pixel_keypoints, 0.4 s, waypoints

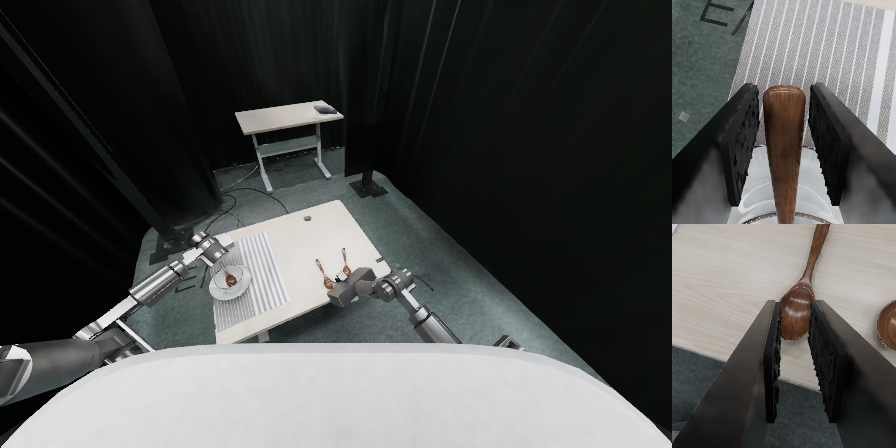R -2 239 879, -44 15 88, 75 -48 46, 13. L -535 141 961, -33 30 89, 78 -45 44, 25. Base. Camera 903, 0 -69 -72

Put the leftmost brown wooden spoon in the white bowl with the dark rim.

R514591500497591500503583500 L376539501388542504375552497 B500500500
